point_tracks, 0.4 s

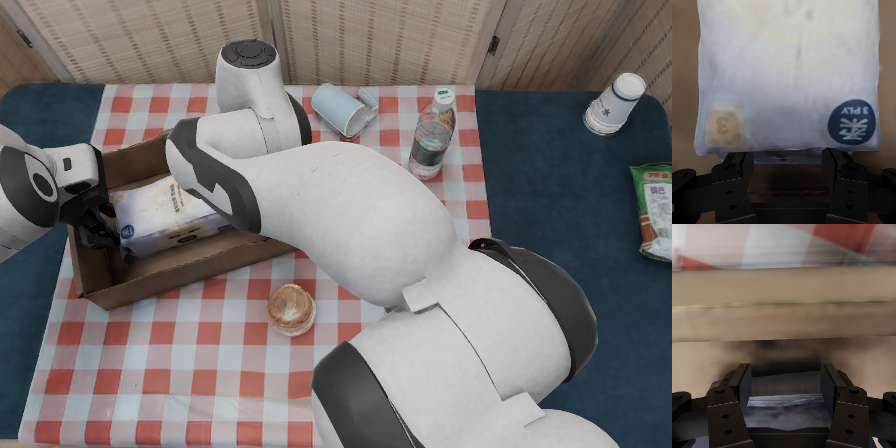R -163 -60 902, -16 48 86, 30 86 -42, 47. L -389 2 860, 21 34 92, 32 86 -39, 47. Camera 852, -1 -41 -91
0: (247.5, 152.0, 0.798)
1: (242.9, 176.7, 0.916)
2: (251.0, 206.8, 0.888)
10: (64.6, 198.5, 0.750)
11: (116.7, 241.8, 0.847)
12: (111.1, 208.8, 0.874)

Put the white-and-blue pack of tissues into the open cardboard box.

0: (261.4, 145.8, 0.787)
1: (253.3, 170.6, 0.904)
2: (262.8, 201.0, 0.878)
10: (44.2, 198.8, 0.733)
11: (99.6, 242.6, 0.831)
12: (94.4, 209.0, 0.857)
